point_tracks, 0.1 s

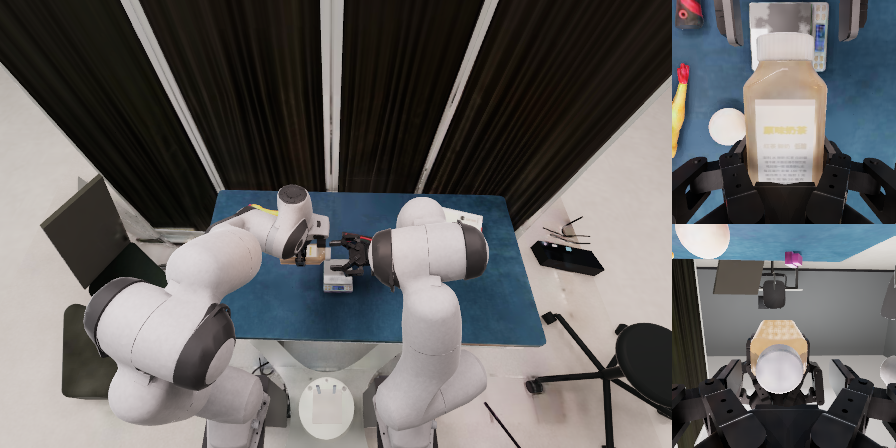R -11 102 1129, -100 3 -4, 5 86 -50, 75. L -108 96 1127, -1 52 86, 0 86 -52, 56. Camera 1197, 2 -51 -86
0: (369.5, 254.4, 1.134)
1: (332.0, 242.6, 1.153)
2: (333.2, 269.3, 1.106)
10: (299.6, 235.5, 1.024)
11: (302.0, 264.4, 1.108)
12: (303.2, 243.3, 1.147)

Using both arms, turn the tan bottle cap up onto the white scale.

0: (368.6, 254.9, 1.134)
1: (331.7, 241.8, 1.156)
2: (331.6, 268.3, 1.108)
10: (299.7, 235.5, 1.024)
11: (302.3, 258.6, 1.118)
12: (302.9, 248.7, 1.136)
